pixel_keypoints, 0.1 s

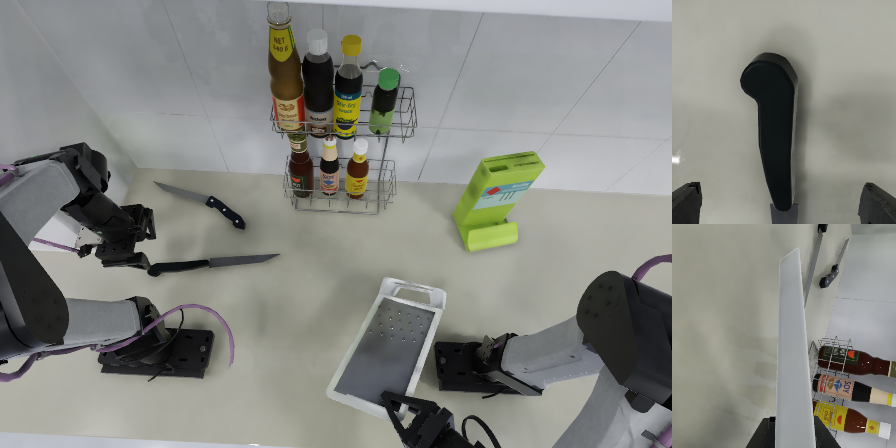R 82 267 513, -66 -34 67, -26 -73 -63, 10. L -379 54 684, 9 50 86, -9 -86 51, 61. Camera 716, 3 -50 -86

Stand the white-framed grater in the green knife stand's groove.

R621818471559733499555721517 L273494500316516498309565502
